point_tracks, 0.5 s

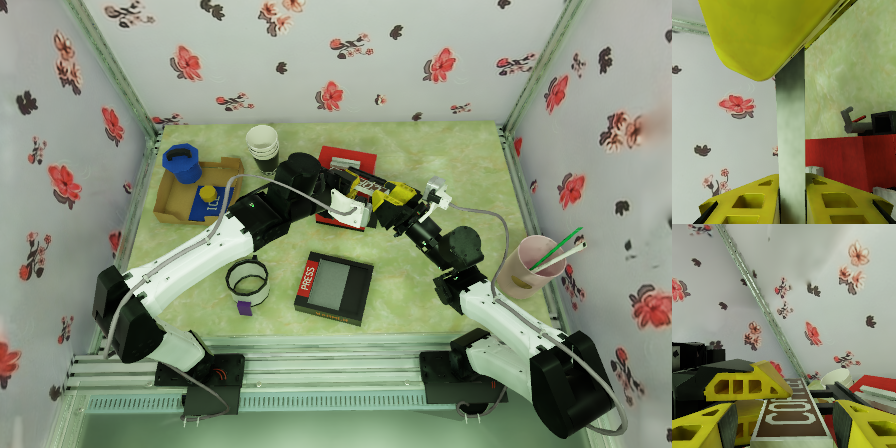R 96 -66 792, -68 -73 11, 54 -39 75, 48. L 38 -83 819, 70 -30 65, -14 83 54, 10. Camera 985, -1 -49 -87
0: (426.1, 234.6, 0.779)
1: (376.1, 196.7, 0.767)
2: (391.2, 185.5, 0.817)
10: (311.3, 199.0, 0.742)
11: (353.1, 190.3, 0.827)
12: (355.5, 177.7, 0.811)

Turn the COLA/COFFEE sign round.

0: (426.1, 234.6, 0.779)
1: (376.1, 196.7, 0.766)
2: (391.3, 185.4, 0.817)
10: (311.1, 197.3, 0.738)
11: (353.8, 186.2, 0.820)
12: (355.3, 177.6, 0.809)
